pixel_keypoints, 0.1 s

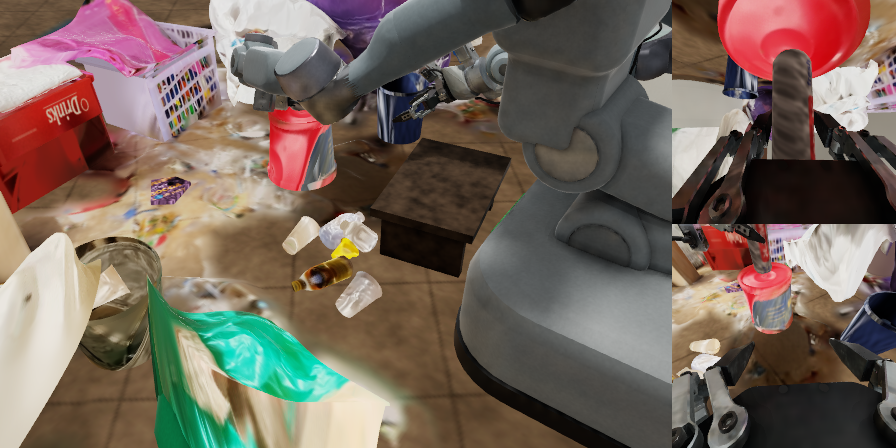R 160 -273 1529, -71 24 67, 47 -55 69, 101. L -93 -356 1548, 23 -11 97, -96 -16 21, 51. Camera 928, 0 -79 -61

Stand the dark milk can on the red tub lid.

L448281503452288502475292503
